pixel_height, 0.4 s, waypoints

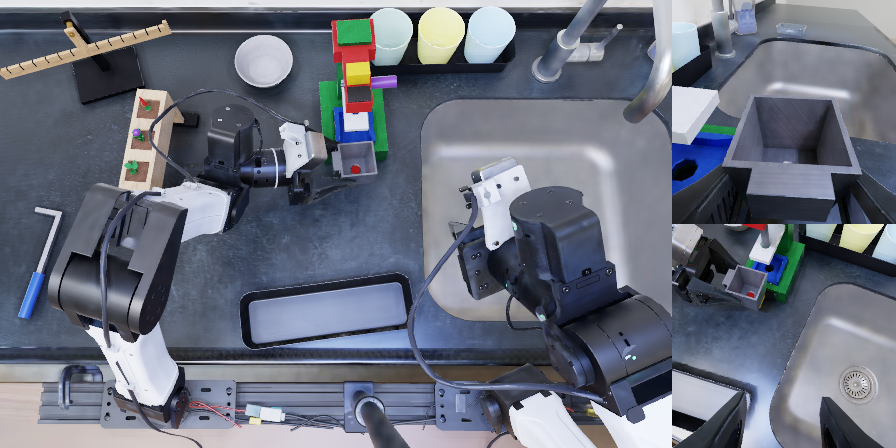R 159 627 156, -23 79 57, 93 0 38, 43. L 14 799 291, 97 20 11, 12 -4 -99, 53. Camera 885, 0 97 24, 100 0 0

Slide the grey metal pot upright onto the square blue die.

R473225258500500500501 L348162081505505497459
